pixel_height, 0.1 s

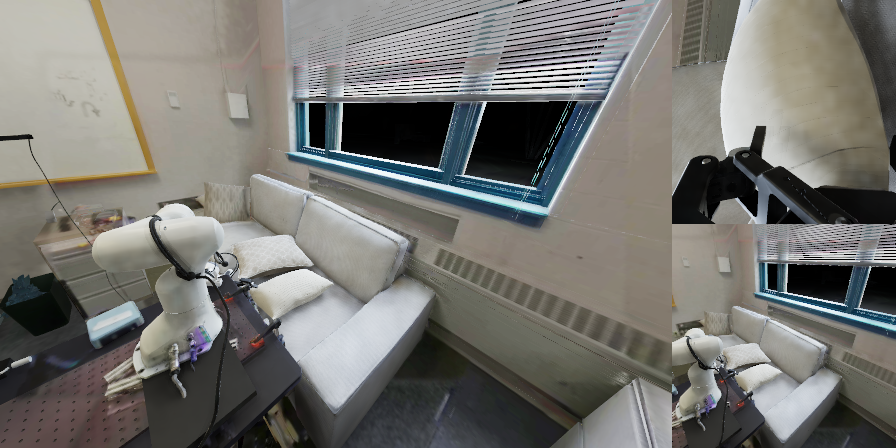R -422 915 915, 96 27 -4, -27 96 -11, 87. Camera 996, 2 44 90, 100 -4 0

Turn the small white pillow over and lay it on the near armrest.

R258293077500496501500
